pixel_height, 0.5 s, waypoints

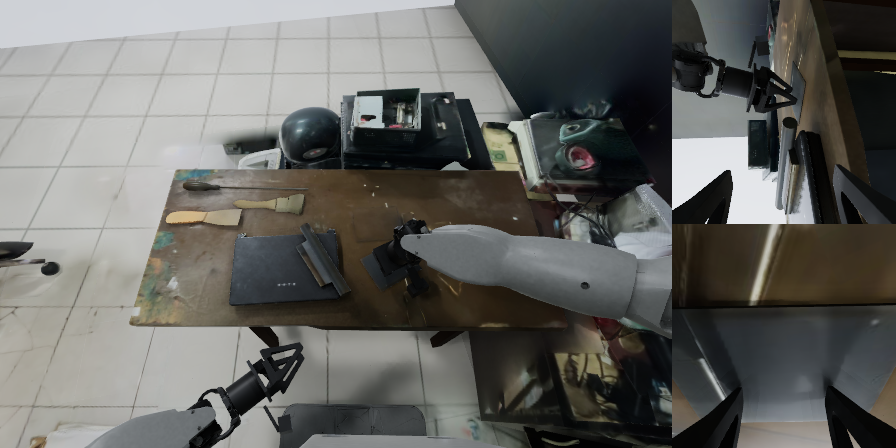R 134 783 338, -10 97 21, -90 0 -44, 51. L -79 716 102, 78 15 60, -7 99 -14, 61. Base. Head 0 60. Camera 799, 0 87 49, 100 0 0

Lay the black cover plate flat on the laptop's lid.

R396275016499500500501 L330353057505503497501 B500500500 E500501
